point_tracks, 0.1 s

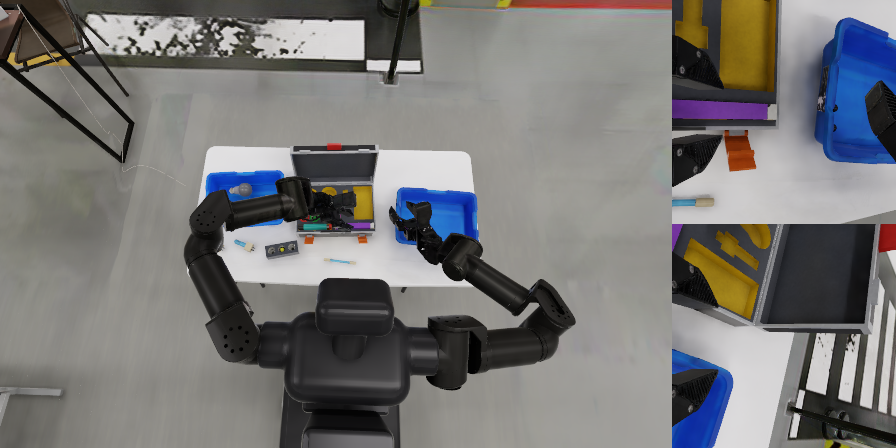R 232 -61 1221, -25 -56 79, 95 -30 9, 56. L 52 -11 1264, 54 26 80, 1 95 -32, 42. Camera 1330, 0 -32 -95
0: (414.2, 225.9, 1.126)
1: (390.1, 210.4, 1.217)
2: (409.5, 204.3, 1.224)
10: (332.3, 211.9, 1.168)
11: (350.0, 228.9, 1.254)
12: (349.5, 213.4, 1.274)

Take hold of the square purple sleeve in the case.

0: (414.2, 225.9, 1.126)
1: (390.1, 210.4, 1.218)
2: (409.5, 204.3, 1.224)
10: (332.3, 211.7, 1.171)
11: (349.9, 229.0, 1.257)
12: (349.4, 213.3, 1.277)
